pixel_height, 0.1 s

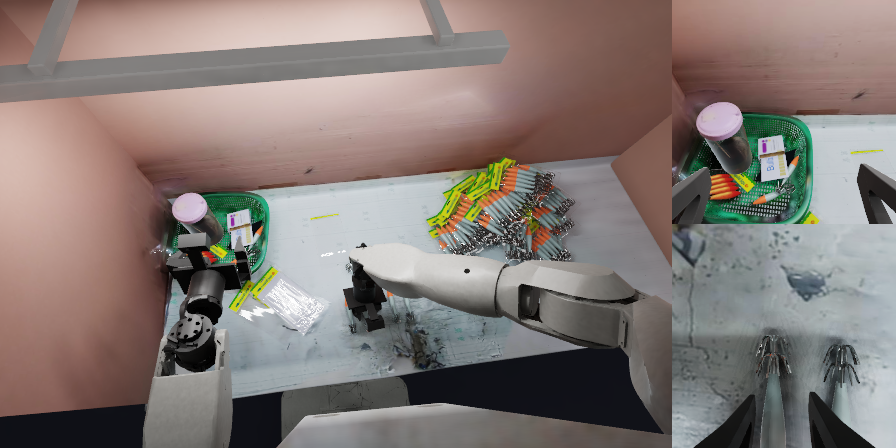R 94 948 182, 8 91 -42, -98 -1 -22, 32. L -227 606 251, -12 39 91, 99 2 12, 90. Base. Head -6 66. Camera 977, 1 90 44, 100 -1 0

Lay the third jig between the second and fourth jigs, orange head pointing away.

R367315052499500499501 L216245370500500500499 B500500500
